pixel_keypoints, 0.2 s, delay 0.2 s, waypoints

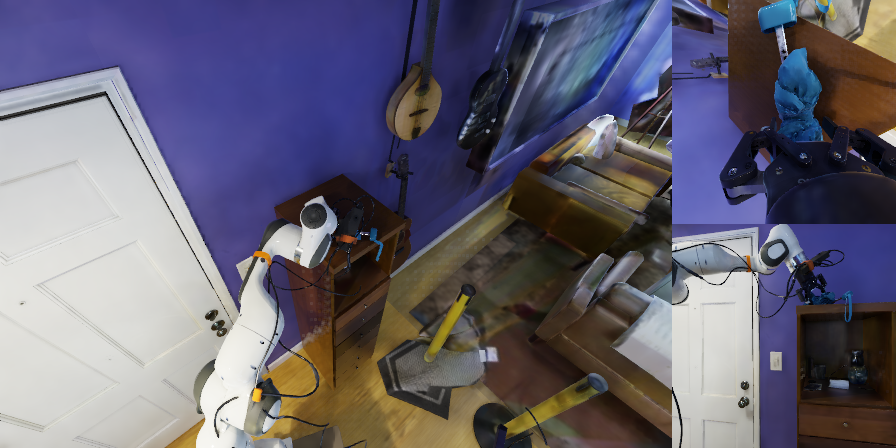R -10 25 1113, 14 13 98, -32 94 -8, 80. Camera 856, 0 -69 -72

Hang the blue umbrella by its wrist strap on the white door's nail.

R493496518504493516497526507
